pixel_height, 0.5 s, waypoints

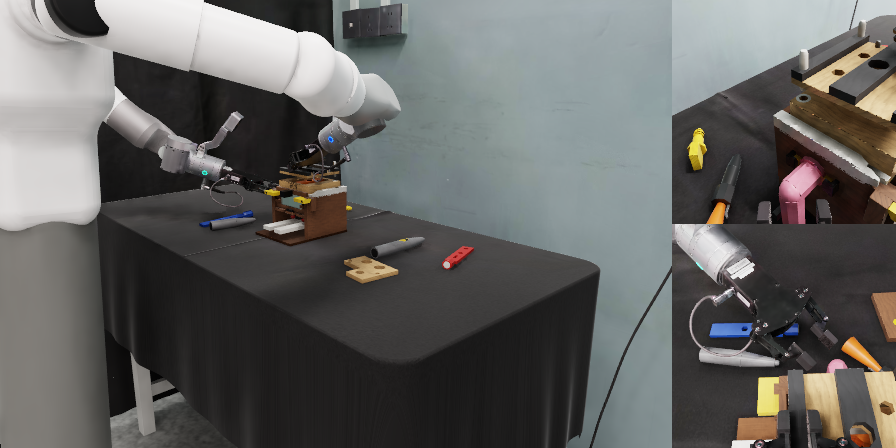R -93 201 1246, -58 50 64, 74 1 67, 11. L -154 275 1351, 94 33 -3, -3 1 -100, 32. Camera 360, 0 26 97, 100 1 0

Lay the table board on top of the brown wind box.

R296171150500500500489 L274189086500500500501
